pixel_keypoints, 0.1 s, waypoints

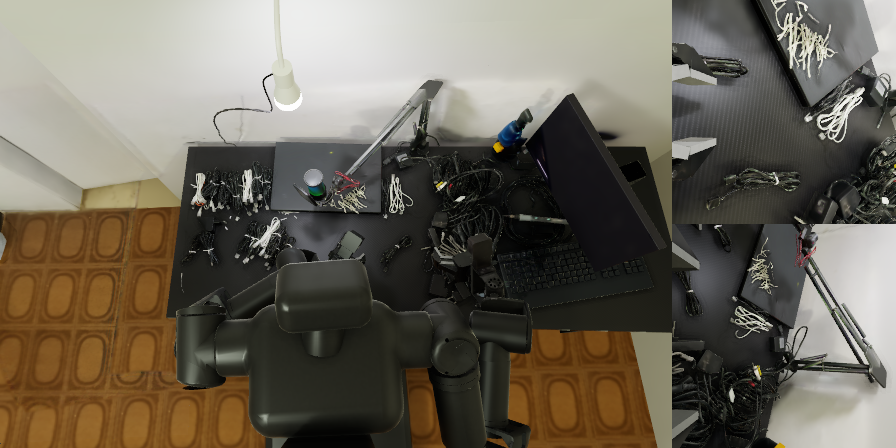R 307 45 1166, -23 -57 79, 95 -29 6, 107. L 54 89 1358, 37 -26 89, 82 54 -18, 49. Camera 1389, -1 -29 -96

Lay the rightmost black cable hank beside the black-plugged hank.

L486571495512556496489537496
